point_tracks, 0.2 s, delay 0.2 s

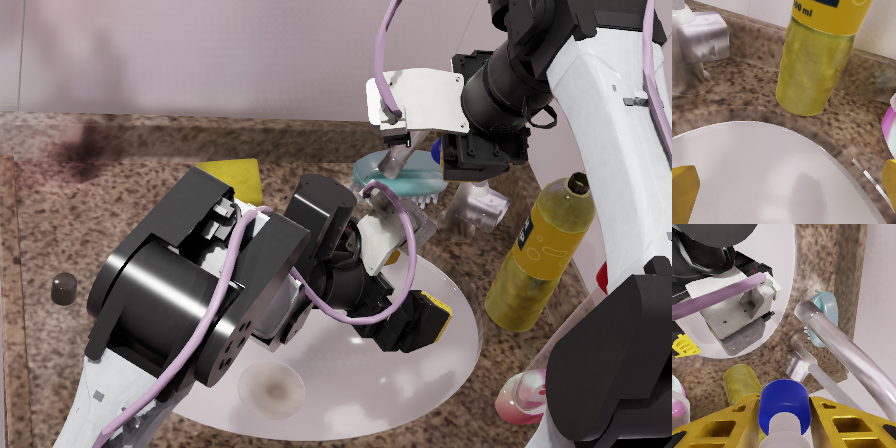R 103 -70 926, -29 30 91, -7 -95 29, 25. L 81 63 1080, 77 7 63, 49 57 -66, 93. Camera 856, 25 -65 -72
0: (509.7, 89.8, 0.817)
1: (453.4, 169.5, 0.919)
2: (448.3, 122.7, 0.932)
10: (324.4, 280.0, 1.004)
11: (444.3, 318.6, 1.043)
12: (385.6, 251.9, 1.117)

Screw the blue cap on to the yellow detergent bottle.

0: (509.3, 109.0, 0.817)
1: (468.7, 197.4, 0.916)
2: (455.8, 166.7, 0.928)
10: (351.1, 270.6, 1.013)
11: (475.1, 309.9, 1.036)
12: (429.7, 227.4, 1.106)
